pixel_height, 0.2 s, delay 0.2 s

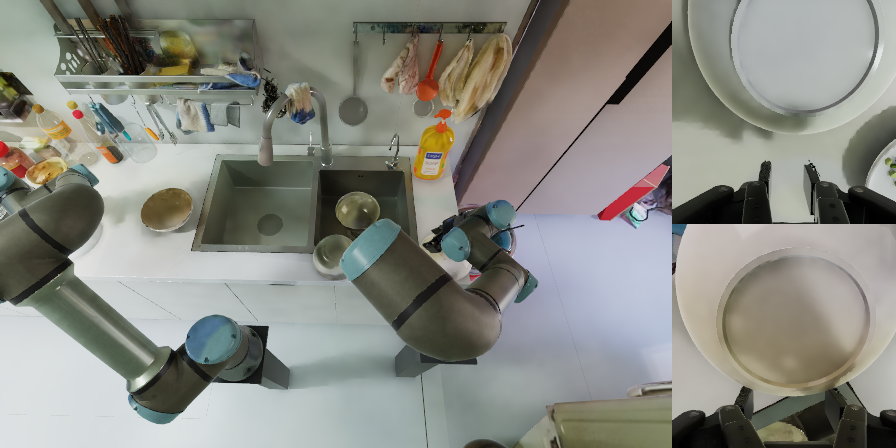R 297 1003 514, -33 91 24, -60 0 -80, 61. L -1014 984 615, -33 92 22, -55 0 -84, 29. Camera 1229, -1 87 50, 100 2 0

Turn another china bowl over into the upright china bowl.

R437243226500500500499 L048213246500500500499
